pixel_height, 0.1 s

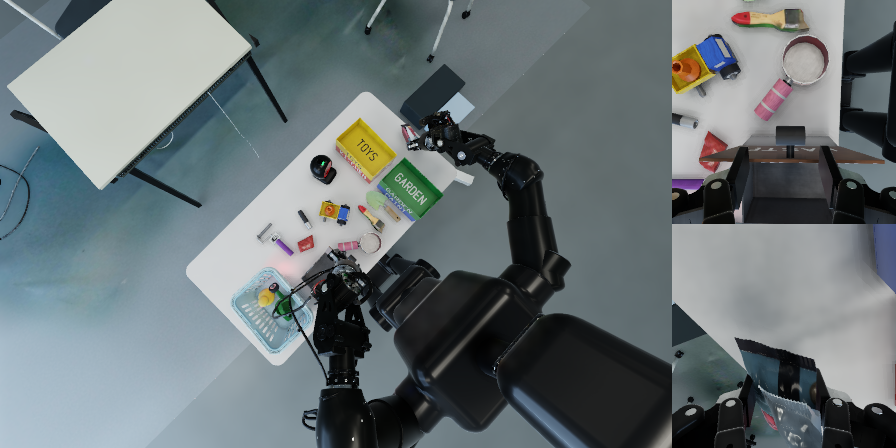R 338 971 451, -14 91 39, -94 0 -35, 45. L 46 763 -47, 16 96 21, 73 3 -68, 55. Camera 1047, 0 100 10, 100 0 0

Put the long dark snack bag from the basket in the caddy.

R412140109502486499496 L344258311514495509516
